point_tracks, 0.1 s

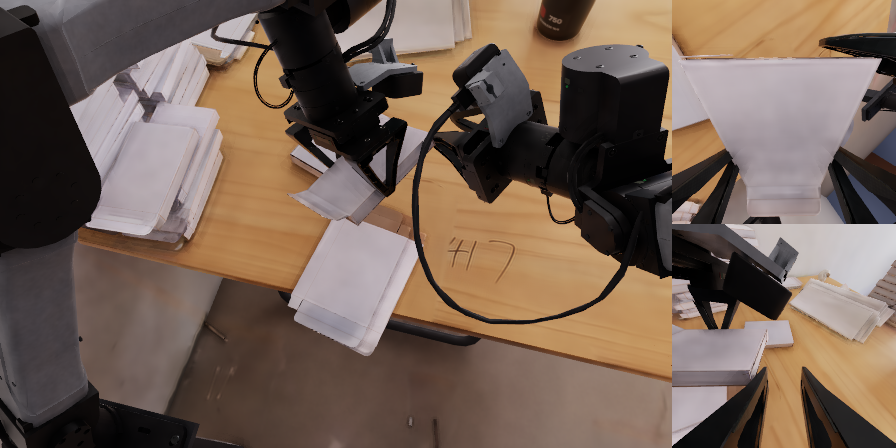R 125 -105 533, -56 -36 74, 69 -70 18, 35. L 27 -58 530, 36 70 62, 57 36 -74, 87. Camera 558, -10 -46 -88
0: (543.3, 157.3, 0.443)
1: (432.0, 146.6, 0.528)
2: (463.9, 113.6, 0.538)
10: (318.5, 75.5, 0.456)
11: (391.5, 185.7, 0.491)
12: (332.9, 159.3, 0.570)

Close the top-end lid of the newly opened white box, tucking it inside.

0: (543.4, 155.2, 0.439)
1: (430.4, 143.1, 0.522)
2: (463.0, 109.4, 0.532)
10: (318.5, 75.5, 0.456)
11: (390.5, 185.2, 0.492)
12: (333.7, 159.6, 0.569)
